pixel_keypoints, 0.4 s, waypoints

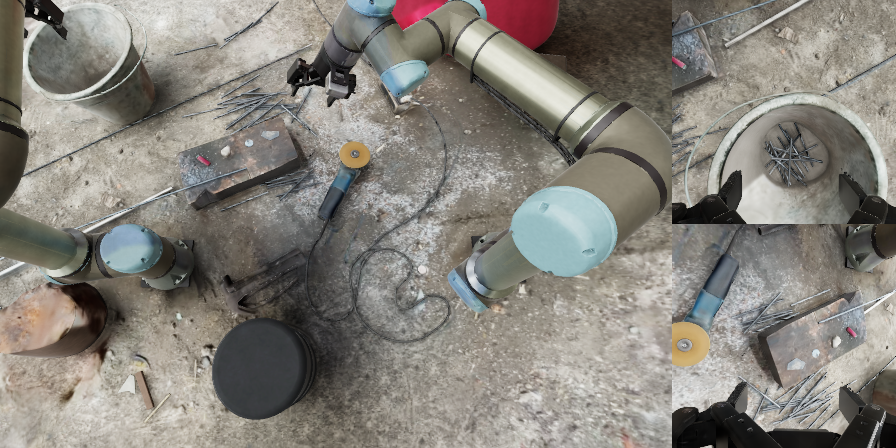R -60 -301 906, -42 26 87, -91 -11 -40, 87. L -681 -443 890, 1 28 96, -100 1 1, 88. Camera 1082, -1 -28 -96

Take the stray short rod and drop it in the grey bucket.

done
